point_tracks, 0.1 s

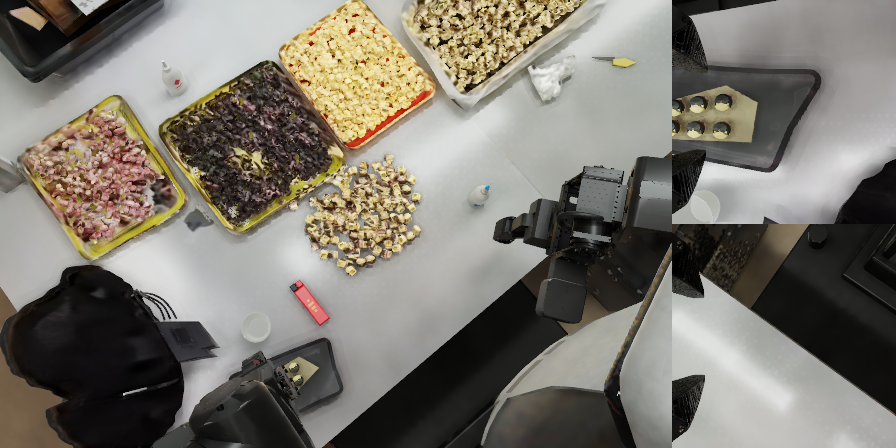R 296 33 909, 0 20 98, -97 -25 5, 64. L -88 250 875, 1 22 98, -51 -84 19, 64. Camera 961, 0 -21 -98
0: (554.5, 230.5, 0.791)
1: (553.0, 252.0, 0.906)
2: (499.8, 238.3, 0.911)
10: (267.2, 397.2, 0.758)
11: (263.4, 366.4, 0.883)
12: (291.2, 416.6, 0.867)

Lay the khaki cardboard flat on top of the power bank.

0: (554.4, 230.4, 0.791)
1: (553.2, 252.0, 0.906)
2: (499.5, 238.2, 0.911)
10: (263.7, 397.9, 0.725)
11: (260.2, 365.2, 0.851)
12: (289.1, 417.6, 0.835)
